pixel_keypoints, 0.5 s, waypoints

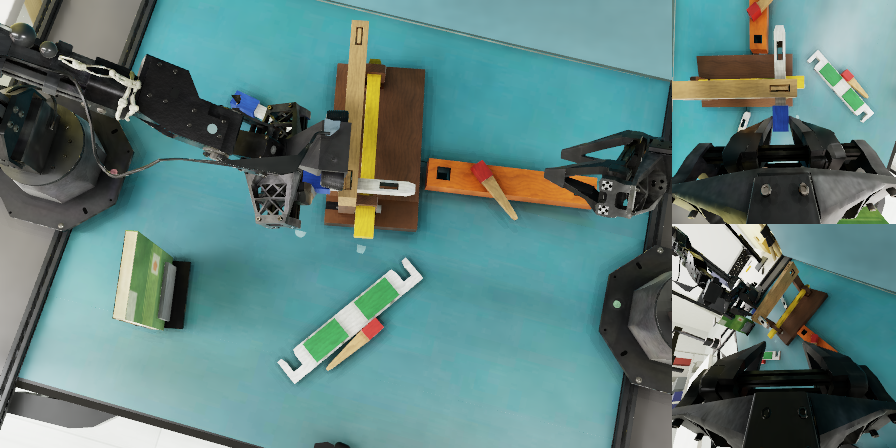R 278 -75 807, -83 -22 51, 55 -44 71, 62. L -31 -57 878, 44 20 88, -8 98 -18, 24. Camera 979, 0 -23 -97

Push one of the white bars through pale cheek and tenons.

R831433500714428498735389502 L439397498486447500486425495
